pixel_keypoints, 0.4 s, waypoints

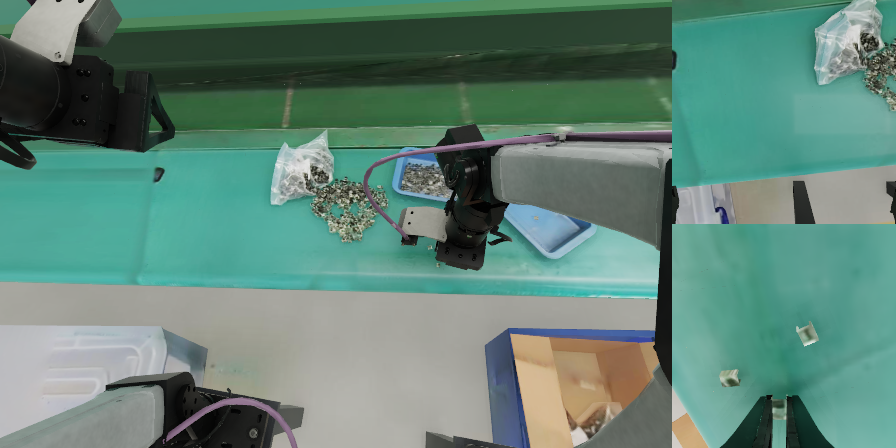R 197 53 576, 8 47 88, 30 -85 43, 6. L -223 -102 351, 12 -1 99, 99 11 -12, 90. Camera 559, -8 -47 -88

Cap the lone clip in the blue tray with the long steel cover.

R638485458617548466619532463 L159281500
